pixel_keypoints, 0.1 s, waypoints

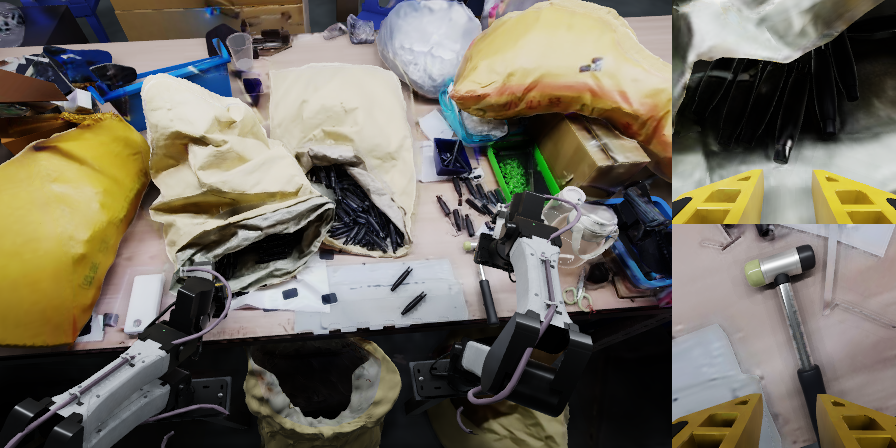R 362 80 888, 9 23 97, 96 23 -15, 26. L -305 158 929, -7 -30 95, 100 -7 6, 23. Camera 922, 0 -52 -85

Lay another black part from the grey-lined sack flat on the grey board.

R671539500641547501664555500 L367616514388586517368589514
